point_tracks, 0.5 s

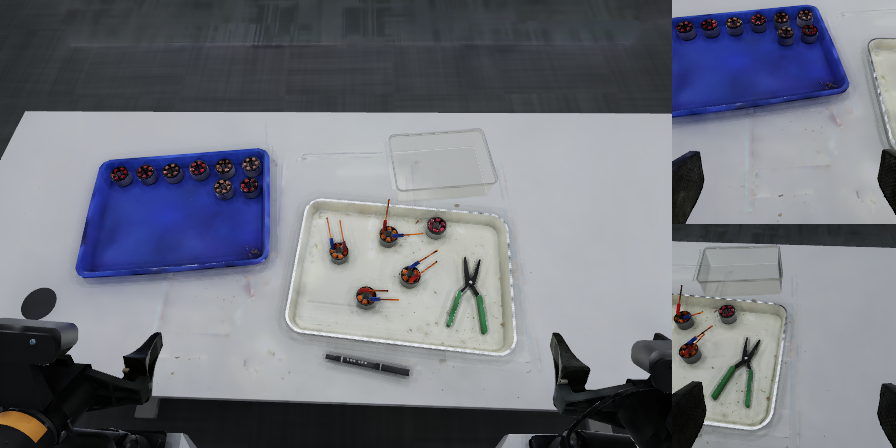R 291 131 463, 5 -46 89, 100 -1 -6, 100. L -263 137 509, 9 -36 93, 100 6 -8, 100. Camera 718, -3 -49 -87
0: (685.5, 451.5, 0.357)
1: (552.8, 347.1, 0.467)
2: (669.9, 347.5, 0.459)
10: (34.3, 421.9, 0.397)
11: (159.6, 345.6, 0.504)
12: (61.5, 337.2, 0.513)

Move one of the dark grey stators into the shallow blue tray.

10: (104.4, 367.0, 0.452)
11: (208.6, 320.8, 0.546)
12: (157.1, 303.5, 0.570)
